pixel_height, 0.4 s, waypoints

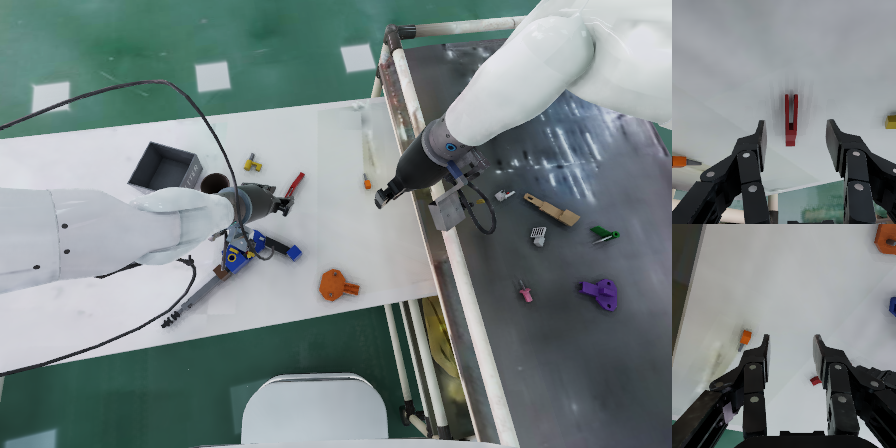R 140 629 267, -15 99 6, -81 -9 -58, 35. L -94 760 329, 25 85 47, -88 0 47, 48. Camera 809, 5 95 32, 100 -5 0

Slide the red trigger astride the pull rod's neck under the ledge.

R386199180500500500501 L284195043500500500493
